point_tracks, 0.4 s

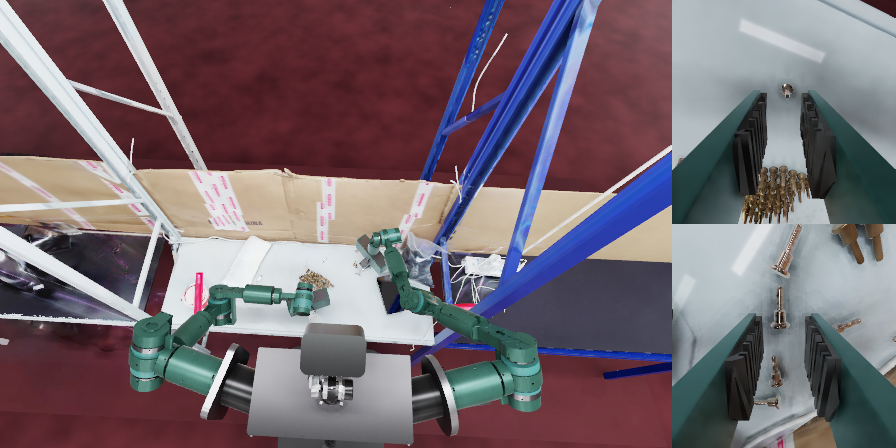R 146 169 1594, 2 39 92, -60 -73 32, 24. L -100 339 1454, 0 46 89, -96 26 -14, 19. Camera 1517, 1 -46 -89
0: (372.1, 254.7, 1.483)
1: (373.3, 267.4, 1.586)
2: (366.9, 259.6, 1.601)
10: (308.5, 302.4, 1.347)
11: (305.7, 312.2, 1.451)
12: (315.3, 309.3, 1.456)

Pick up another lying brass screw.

0: (372.2, 255.3, 1.489)
1: (373.3, 268.1, 1.592)
2: (367.0, 260.3, 1.606)
10: (308.0, 302.9, 1.350)
11: (305.1, 312.7, 1.453)
12: (314.6, 309.8, 1.459)
